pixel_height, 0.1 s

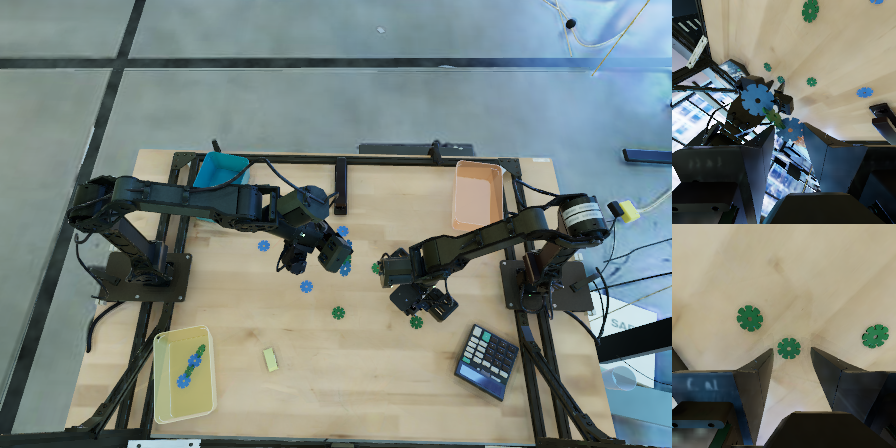R 195 994 271, -2 100 -2, -66 0 75, 42. L 16 803 320, 71 71 -1, -48 49 73, 31. Camera 1027, 0 91 42, 100 0 0

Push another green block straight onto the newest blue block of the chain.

R416293027501499498501 L343245224500500500495
